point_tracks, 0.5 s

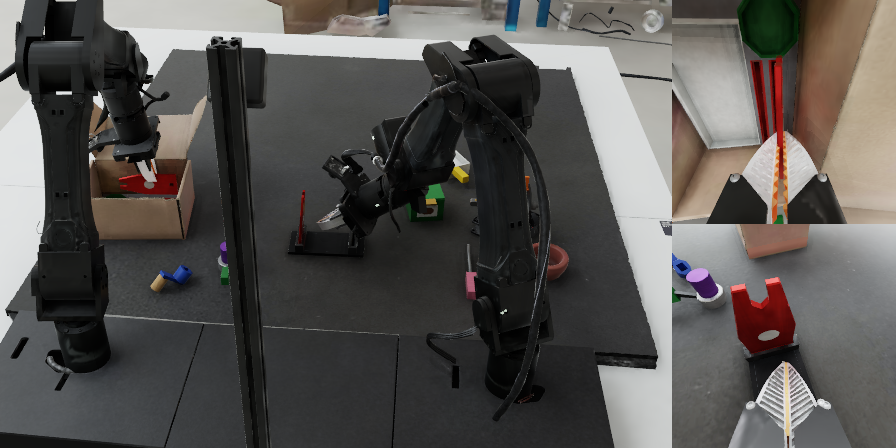R -16 -2 1313, -74 35 58, 33 -55 76, 0. L -325 -86 1386, 13 73 67, -3 -68 74, 4. Camera 813, 0 -81 -59
0: (381.5, 195.8, 1.244)
1: (324.1, 226.1, 1.306)
2: (328.2, 219.5, 1.321)
10: (129.9, 119.4, 1.305)
11: (152.1, 170.8, 1.394)
12: (150.1, 179.4, 1.377)

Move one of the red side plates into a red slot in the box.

0: (381.5, 195.8, 1.244)
1: (324.1, 226.2, 1.306)
2: (328.2, 219.6, 1.321)
10: (132.4, 125.0, 1.310)
11: (153.9, 177.8, 1.396)
12: (152.2, 184.8, 1.381)
